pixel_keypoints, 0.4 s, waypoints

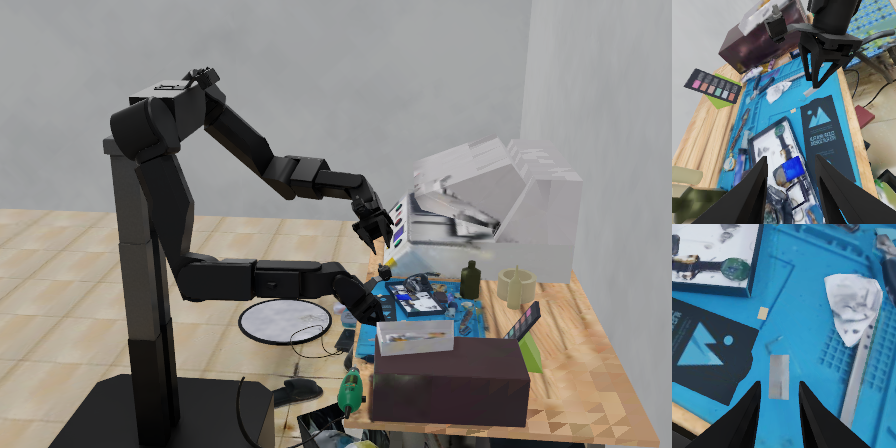R 104 235 1741, 61 65 45, 31 32 -89, 29. L 117 62 1891, 20 71 -68, -88 44 20, 36. Camera 846, 0 -94 -34

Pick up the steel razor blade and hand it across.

R513606503539643505547659501 L534487500534543501555527500
